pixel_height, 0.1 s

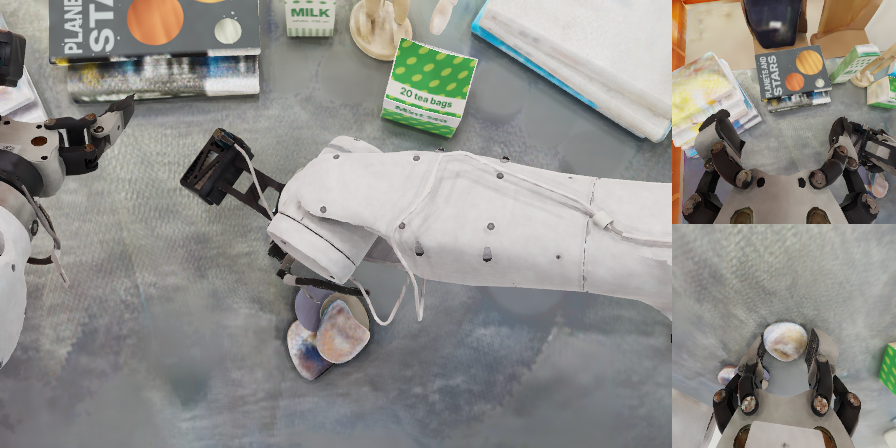R -43 896 144, -20 97 13, 55 0 83, 59. L -245 707 225, 10 59 80, 99 0 -12, 120. Camera 913, 0 99 15, 100 0 0

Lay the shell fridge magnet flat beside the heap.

R296218014500500500515
